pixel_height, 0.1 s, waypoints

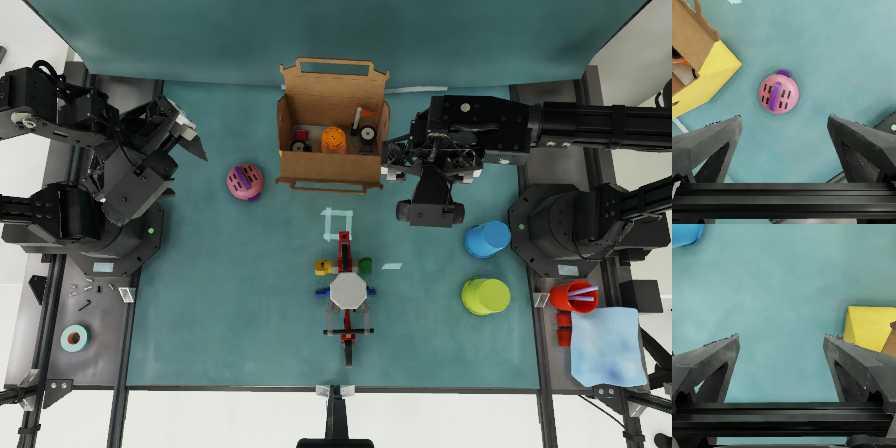R 158 607 222, 15 99 2, -98 15 9, 65. L -229 510 190, 30 95 -1, -71 22 -67, 66. Camera 784, 0 98 21, 100 0 0

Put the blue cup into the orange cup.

R444189163494502505501 L182172274500500500501
